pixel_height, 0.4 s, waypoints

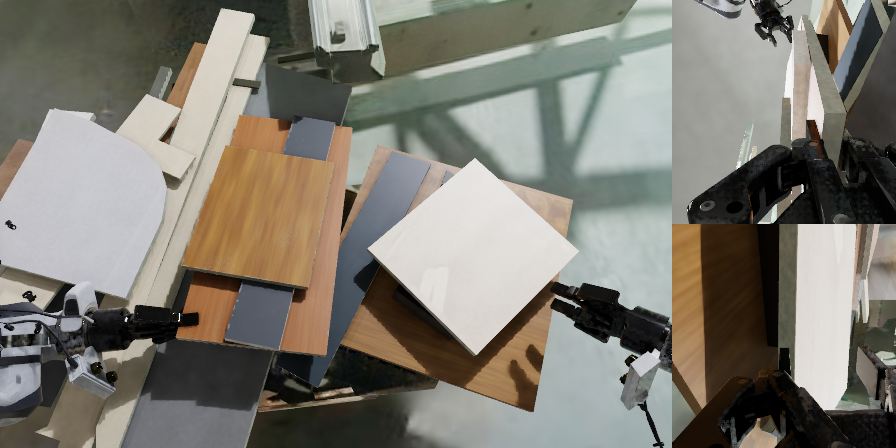R 400 843 219, -73 43 53, -32 -90 30, 52. L -256 852 177, 99 3 11, -2 99 -15, 14. Camera 913, 0 92 40, 100 0 0

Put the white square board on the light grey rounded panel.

R545298037515501520499 L193321061500500500486
